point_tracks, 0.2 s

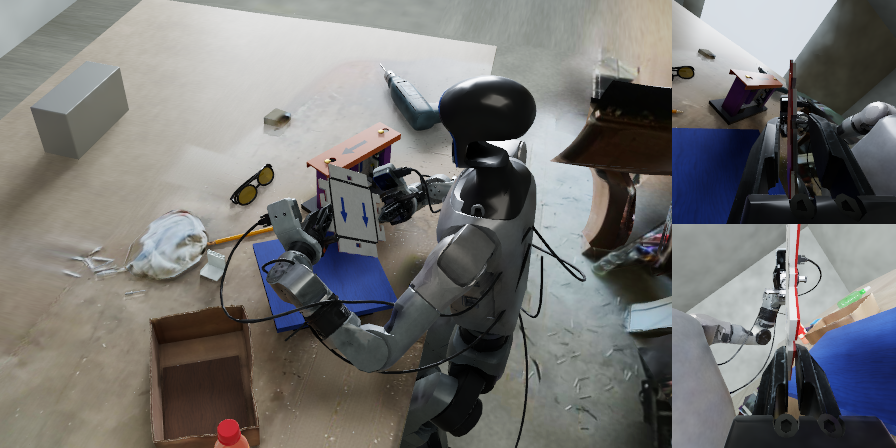R 85 -11 1394, -52 28 -81, -77 25 58, 5. L -23 -21 1254, 31 -63 71, 78 -26 -57, 22. Camera 1047, 0 -75 -66
0: (406.0, 202.6, 1.491)
1: (384.4, 216.7, 1.387)
2: (374.1, 220.0, 1.401)
10: (299.6, 257.4, 1.169)
11: (332.3, 208.9, 1.243)
12: (313.9, 215.2, 1.266)

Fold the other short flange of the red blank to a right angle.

0: (405.4, 202.5, 1.492)
1: (382.6, 217.0, 1.389)
2: (374.3, 219.6, 1.401)
10: (304.0, 250.6, 1.182)
11: (335.8, 203.3, 1.256)
12: (318.2, 209.3, 1.279)
